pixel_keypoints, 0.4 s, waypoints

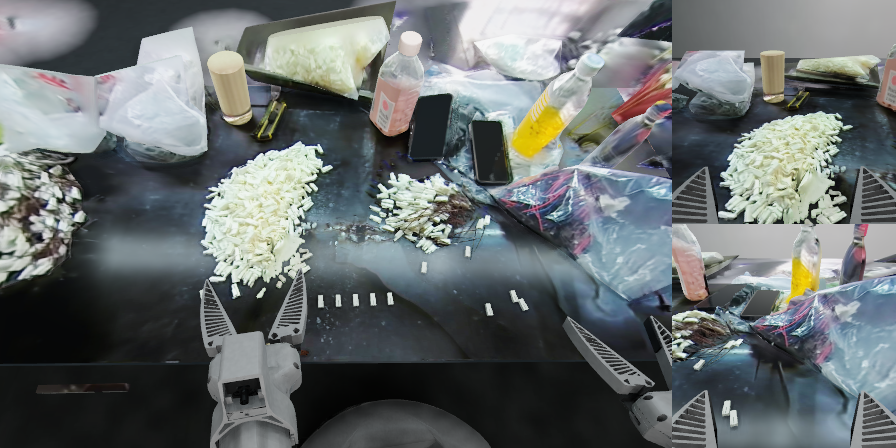R 424 156 544, -4 -57 82, 100 0 4, 119. L -116 85 508, -17 -62 77, 98 -11 14, 119. Base. Camera 639, 5 -46 -88

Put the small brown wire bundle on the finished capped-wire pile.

R853803472745678479834680476 B520500519
